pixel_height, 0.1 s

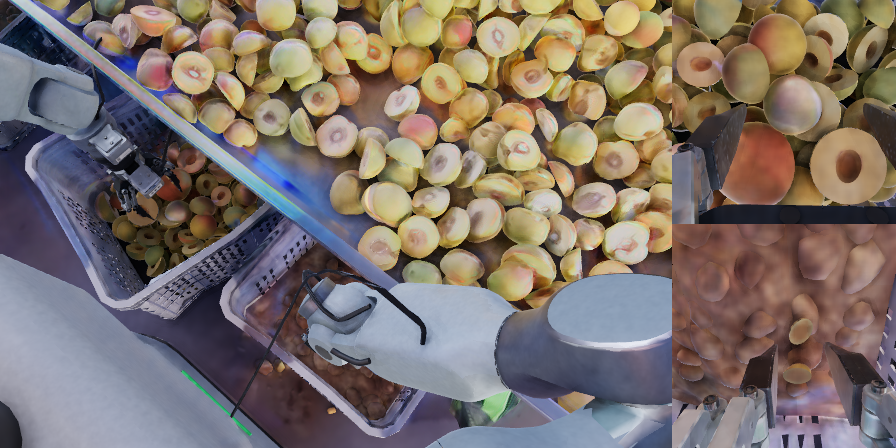R -35 962 132, -16 98 13, -63 0 -78, 33. L -344 987 374, 27 94 -22, -64 0 -76, 75. Camera 1160, -1 95 32, 100 1 0

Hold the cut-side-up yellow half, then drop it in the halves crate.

R319324211500500500501 L165200204501503497501
